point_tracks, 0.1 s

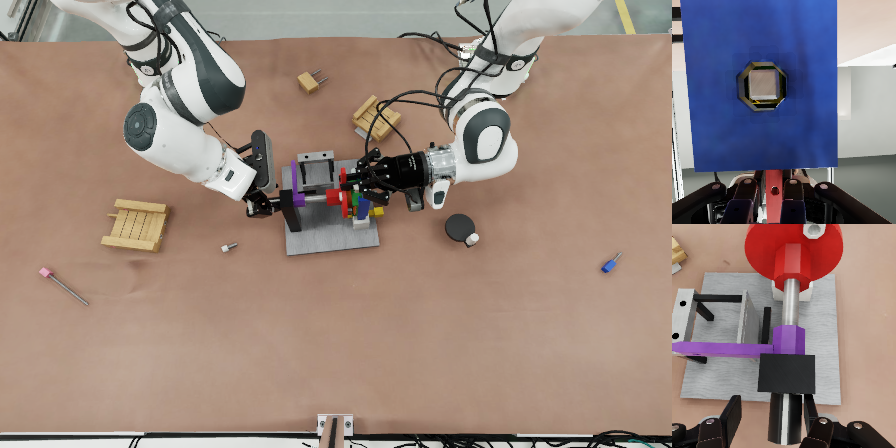R -144 -62 832, 43 23 87, 16 93 -32, 56. L 21 -90 769, -99 16 5, 13 92 -37, 17. Camera 932, -2 -34 -94
0: (240.5, 180.3, 0.727)
1: (272.8, 183.1, 0.845)
2: (276.0, 212.5, 0.820)
10: (400.7, 172.8, 0.764)
11: (346.8, 189.7, 0.762)
12: (344.3, 174.8, 0.776)

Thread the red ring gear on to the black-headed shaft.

0: (237.8, 183.0, 0.723)
1: (271.1, 187.0, 0.840)
2: (273.5, 216.5, 0.813)
10: (399.7, 172.7, 0.764)
11: (345.3, 186.1, 0.766)
12: (343.9, 178.0, 0.773)
